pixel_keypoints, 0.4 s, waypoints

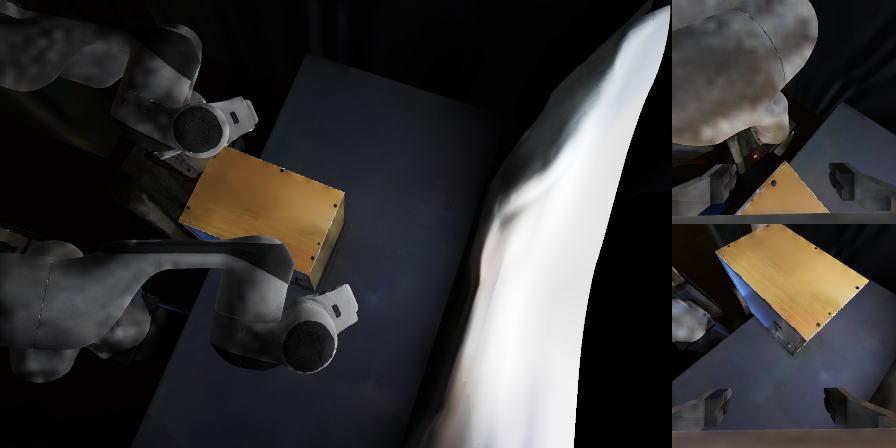R -68 164 960, -11 1 99, 91 -41 11, 78. L -258 -187 1036, -19 -17 97, 91 -41 11, 78. Camera 1301, 0 -25 -97

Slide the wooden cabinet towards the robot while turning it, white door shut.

R467651500440650500488617500 L369363500394349499351375500
